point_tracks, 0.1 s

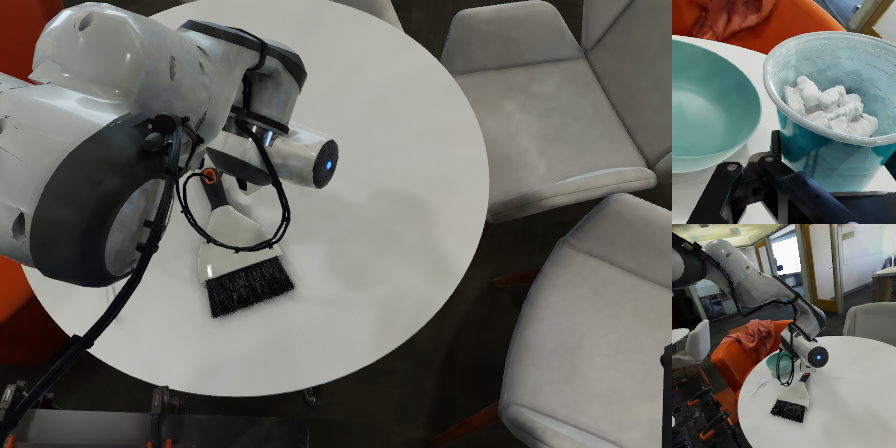R -277 -183 977, -78 -29 56, 35 -93 0, 72. Camera 928, 1 -46 -89
0: (220.3, 131.0, 0.910)
1: (164.1, 141.8, 0.977)
2: (183.1, 91.5, 0.977)

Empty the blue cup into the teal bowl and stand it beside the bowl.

0: (190.3, 114.5, 0.932)
1: (146.5, 123.8, 1.015)
2: (156.4, 72.1, 0.993)
